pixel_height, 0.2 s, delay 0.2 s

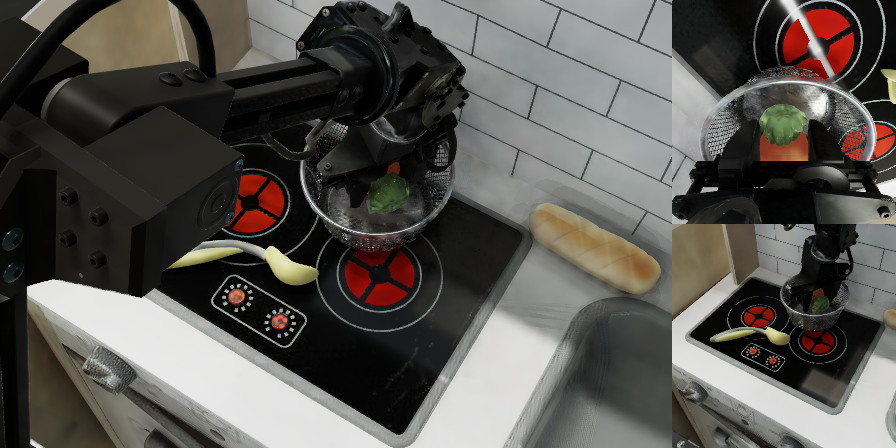R 30 564 369, -10 98 18, -90 -1 -43, 37. Camera 606, 0 86 50, 100 0 0

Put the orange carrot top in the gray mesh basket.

R377177041500501500519
